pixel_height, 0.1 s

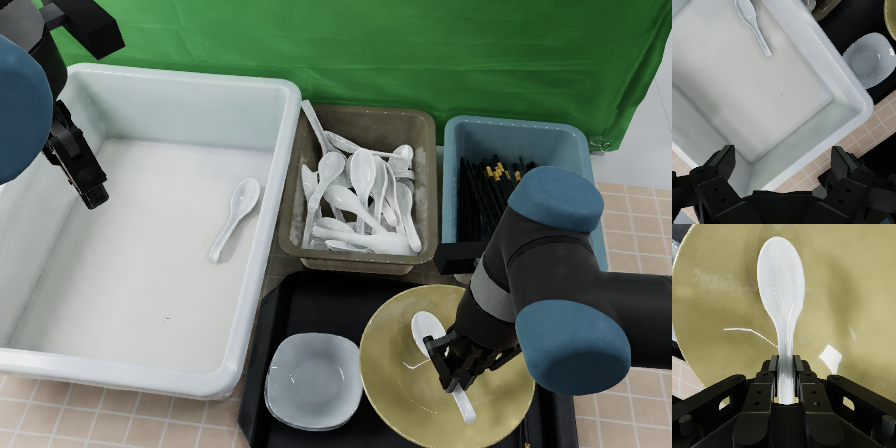R 148 697 261, -18 96 -21, 95 22 20, 13. L -254 440 370, 2 100 -1, 67 -1 -74, 85. Camera 792, 0 82 57, 100 0 0

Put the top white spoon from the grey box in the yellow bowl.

R457384079499500502487 L072171351
